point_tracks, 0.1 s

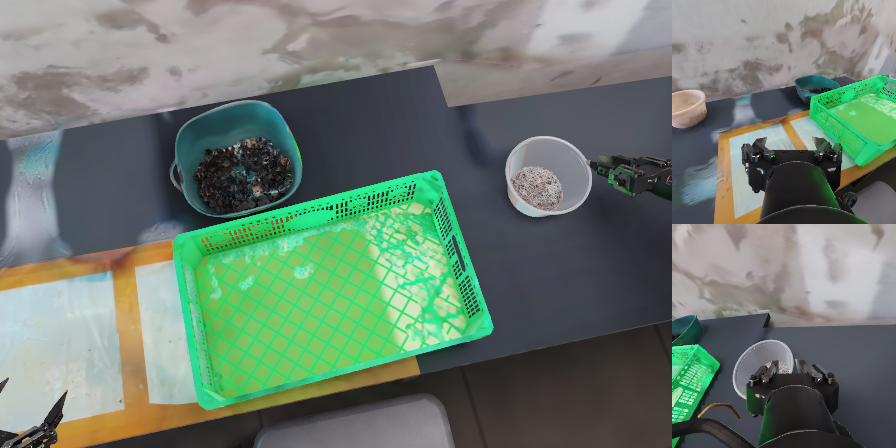R 454 -109 1056, -48 -34 81, 87 -29 39, 32. L -428 233 865, 16 -57 80, 98 18 -8, 88. Camera 1076, 0 -34 -94
0: (660.8, 181.2, 0.959)
1: (587.2, 165.0, 1.046)
2: (608.2, 157.5, 1.066)
10: (-18.1, 462.9, 0.769)
11: (71.2, 395.5, 0.861)
12: (-0.4, 380.6, 0.869)

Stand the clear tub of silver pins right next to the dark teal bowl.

0: (661.3, 180.3, 0.961)
1: (588.0, 164.3, 1.048)
2: (609.0, 157.0, 1.069)
